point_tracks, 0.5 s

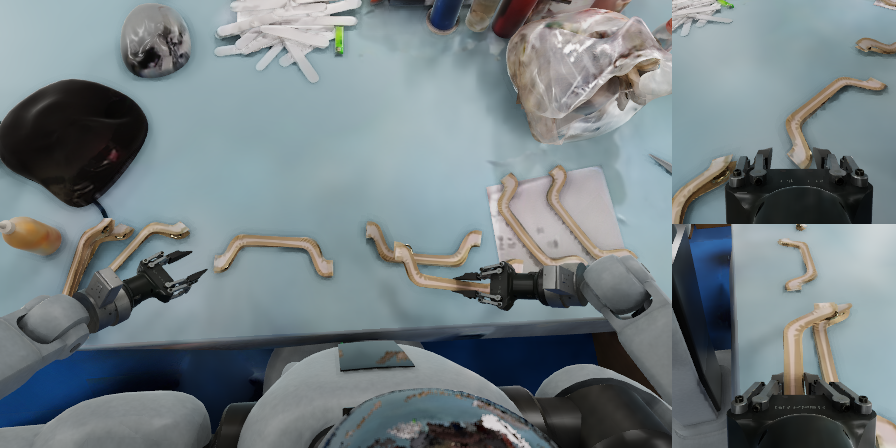R 253 128 934, -70 9 71, 14 -96 25, 24. L -294 80 940, 51 -28 81, 68 71 -18, 50. Camera 1015, 0 -25 -97
0: (513.3, 286.0, 0.849)
1: (456.3, 295.7, 0.928)
2: (457.8, 274.9, 0.939)
10: (147.7, 284.4, 0.843)
11: (206.7, 274.2, 0.934)
12: (185.7, 250.0, 0.947)

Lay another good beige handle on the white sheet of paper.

0: (544.1, 277.0, 0.852)
1: (486.7, 267.6, 0.943)
2: (490.5, 259.4, 0.947)
10: (218.5, 266.6, 0.858)
11: (273.3, 273.9, 0.939)
12: (259.2, 239.8, 0.958)
